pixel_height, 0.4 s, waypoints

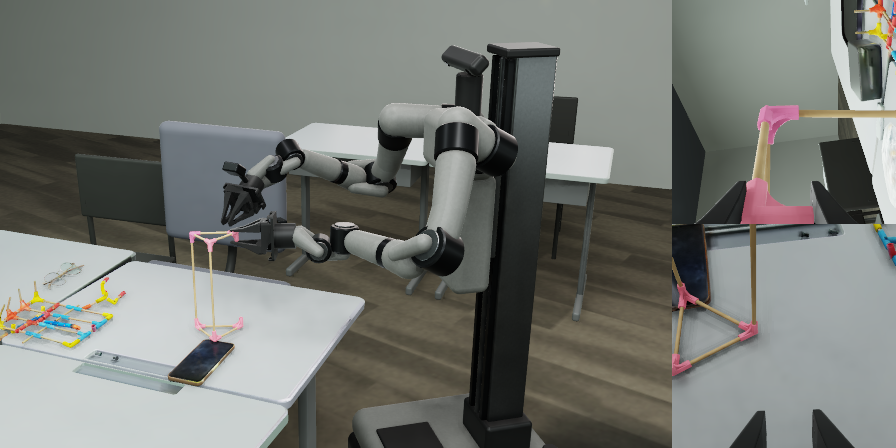R -261 634 1759, -42 50 -76, -88 -1 48, 17. L -224 619 1616, -100 3 4, 2 99 -14, 24. Base. Camera 832, 0 34 94, 100 0 0

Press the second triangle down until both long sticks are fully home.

R221214228497489499497 L235236213500501500476 B500500500
